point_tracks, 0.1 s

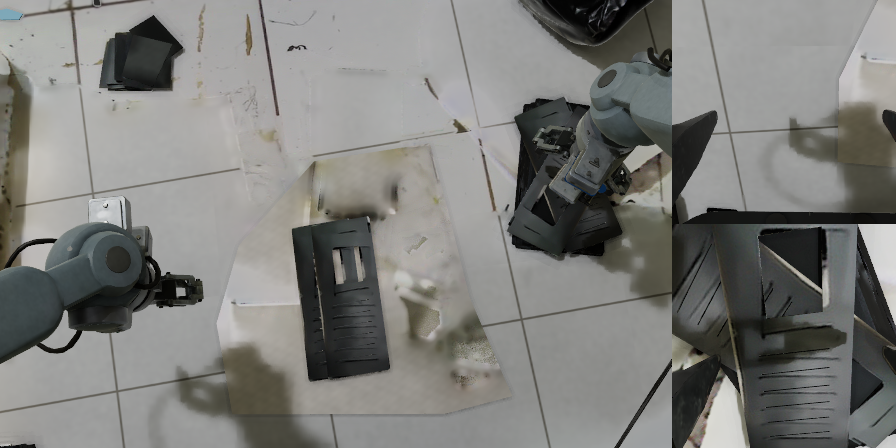R 348 -74 1337, 0 22 98, -84 -53 12, 101. L -239 105 1184, 0 21 98, 99 -11 2, 101. Camera 1331, 0 -21 -98
0: (592.0, 150.8, 1.220)
1: (605.2, 195.9, 1.330)
2: (534.1, 153.7, 1.345)
10: (135.0, 291.4, 1.067)
11: (200.5, 298.4, 1.186)
12: (109.2, 309.0, 1.183)

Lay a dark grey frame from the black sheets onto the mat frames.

0: (592.1, 151.7, 1.222)
1: (605.6, 196.6, 1.332)
2: (534.6, 154.4, 1.346)
10: (134.8, 291.5, 1.067)
11: (200.5, 298.5, 1.186)
12: (109.1, 309.0, 1.183)
